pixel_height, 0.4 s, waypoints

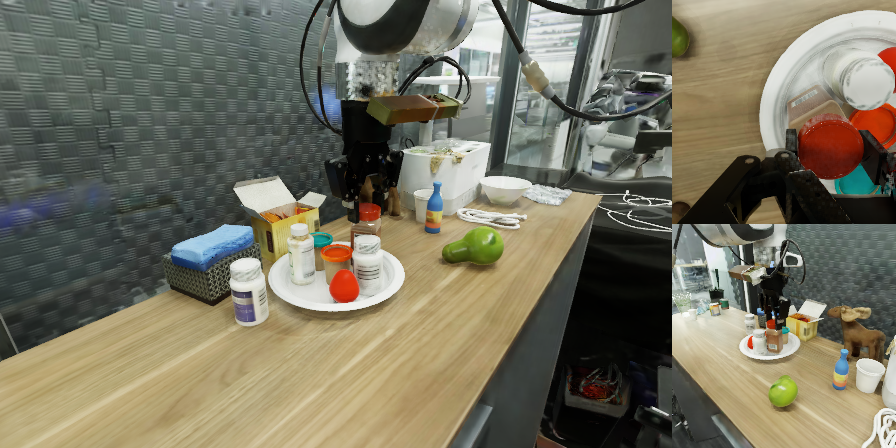R 42 188 517, 0 100 -1, -79 0 -61, 44. Camera 298, -1 37 93, 100 3 0

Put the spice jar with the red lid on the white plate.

R364221096500500500465
